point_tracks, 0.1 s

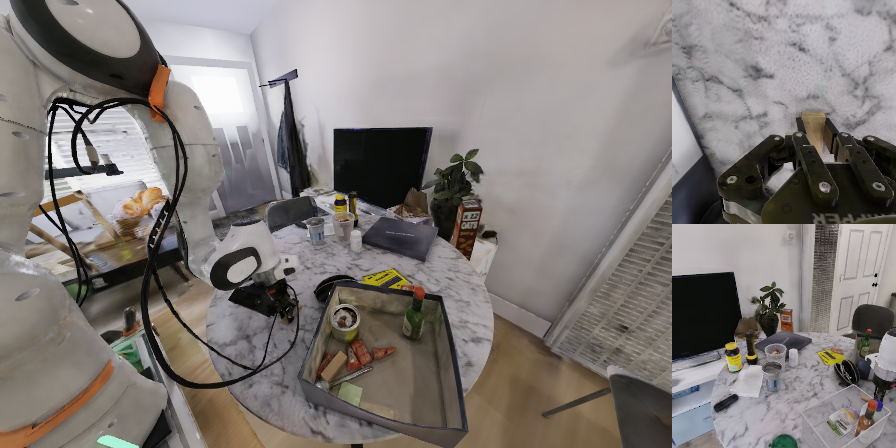R -157 299 636, 19 89 42, -87 -5 49, 25. Camera 567, -8 -88 -47
0: (275.4, 289.0, 0.585)
1: (292.4, 319.0, 0.624)
2: (282.0, 315.1, 0.647)

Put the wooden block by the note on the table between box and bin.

0: (275.2, 288.9, 0.587)
1: (294.4, 320.0, 0.620)
2: (279.7, 314.5, 0.652)
